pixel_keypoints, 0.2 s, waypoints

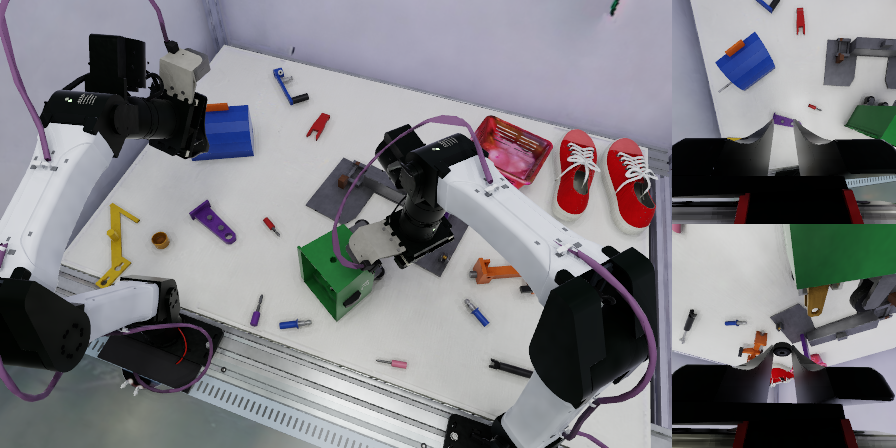R 151 32 769, -3 49 87, -50 -77 41, 28. L -237 -142 772, 35 -18 92, 88 41 -25, 30. Camera 800, 1 -53 -85

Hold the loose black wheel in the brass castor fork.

R590458508581527509573514495 L311378500373383501352369499
